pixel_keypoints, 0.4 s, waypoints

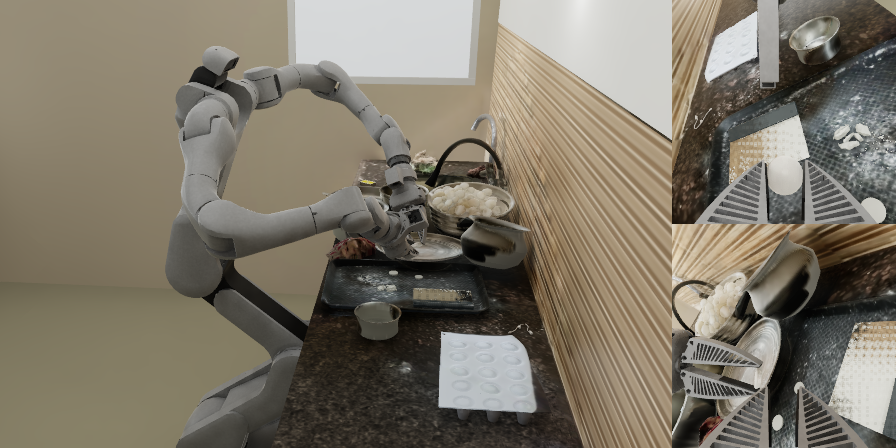R 199 62 1795, 41 24 88, 31 87 -38, 24. L 220 48 1911, 13 88 -47, -87 32 37, 33. Base. Camera 816, 0 -94 -34

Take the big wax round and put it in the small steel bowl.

R561521500572522501580549499 L571475486573533480587524483 B500500500
